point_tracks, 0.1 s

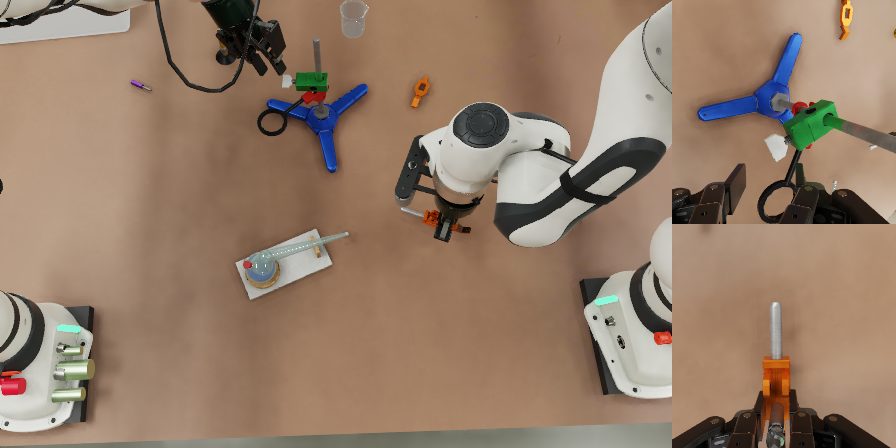R 204 -4 1079, 2 34 94, 35 -88 31, 22. L -119 -285 1049, 42 59 69, 78 15 -61, 46. Camera 1067, -2 -34 -94
0: (456.1, 197.4, 0.966)
1: (441.4, 231.8, 1.073)
2: (447.9, 212.0, 1.086)
10: (235.1, 12.9, 0.966)
11: (283.7, 68.1, 1.029)
12: (258.3, 68.5, 1.069)

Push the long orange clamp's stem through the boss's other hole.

0: (455.9, 197.5, 0.966)
1: (443.1, 226.6, 1.076)
2: (446.1, 217.2, 1.082)
10: (232.9, 13.0, 0.977)
11: (285.2, 64.1, 1.035)
12: (257.7, 72.5, 1.071)
